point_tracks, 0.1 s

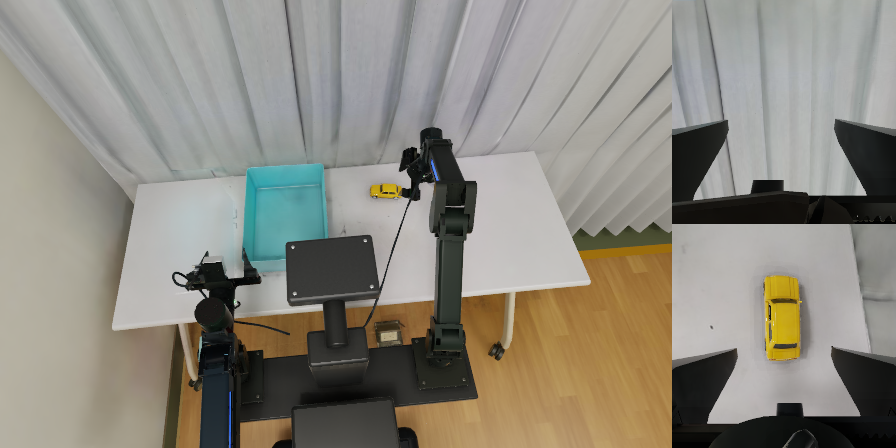R 206 -133 1246, -35 27 90, 9 -95 31, 84. L -267 73 944, -10 -84 54, -100 8 -5, 84. Camera 1115, -1 -49 -87
0: (421.3, 167.5, 1.138)
1: (400.0, 197.5, 1.229)
2: (401.1, 167.6, 1.262)
10: (222.0, 301.2, 0.879)
11: (203.2, 256.3, 0.942)
12: (246.9, 252.5, 0.947)

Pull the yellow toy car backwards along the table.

0: (421.6, 168.2, 1.156)
1: (397.5, 198.5, 1.238)
2: (400.3, 170.4, 1.280)
10: (222.0, 301.2, 0.879)
11: (203.2, 256.2, 0.942)
12: (246.9, 252.5, 0.947)
